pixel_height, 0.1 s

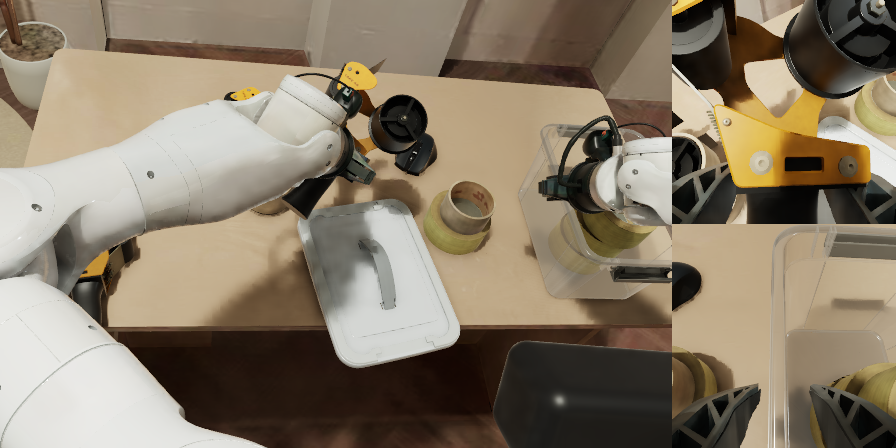R 497 706 614, 4 82 57, 99 -9 7, 41. L 114 656 585, 33 76 56, 84 4 -54, 46. Camera 853, 14 81 57, 99 -17 0

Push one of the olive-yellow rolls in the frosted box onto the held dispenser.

R557190141500500500499 L336157197500500500455
